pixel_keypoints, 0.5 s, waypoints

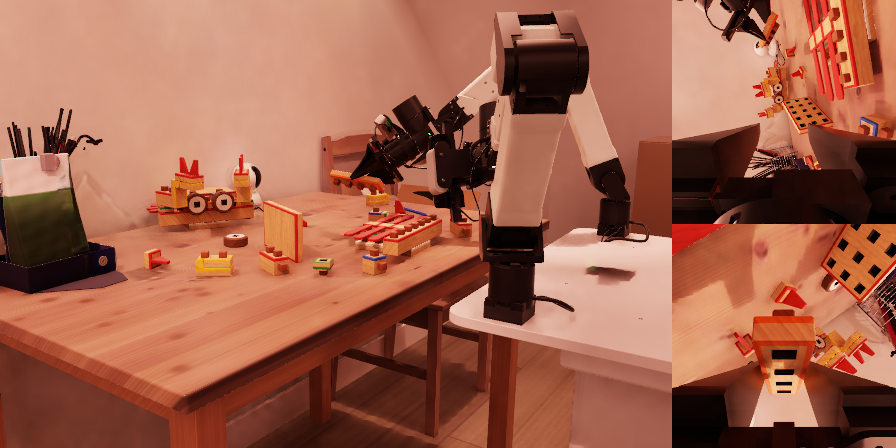R 51 -99 1447, -83 54 13, -42 -45 -78, 31. L 147 -81 1142, -62 10 78, 8 99 -6, 47. Camera 334, 0 -98 -21

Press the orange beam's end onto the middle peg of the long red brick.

R591394438541439414536415427 L647440531599472538592414522
